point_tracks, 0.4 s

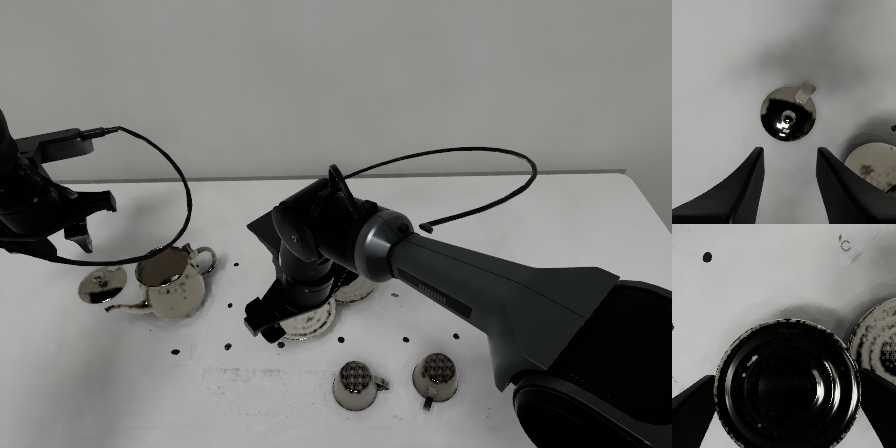R -48 110 576, -15 52 84, 74 -50 45, 93. L -352 29 569, -5 53 85, 94 -25 22, 37. Camera 538, -2 -68 -73
0: (309.5, 267.3, 0.475)
1: (265.8, 332.9, 0.550)
2: (331.9, 283.1, 0.601)
10: (15.9, 192.1, 0.467)
11: (91.3, 240.3, 0.575)
12: (44.6, 251.8, 0.563)

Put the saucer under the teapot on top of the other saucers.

0: (363.2, 217.8, 0.512)
1: (318.2, 272.9, 0.600)
2: (373.5, 244.8, 0.634)
10: (16.0, 192.1, 0.467)
11: (91.7, 240.2, 0.575)
12: (44.4, 251.9, 0.562)
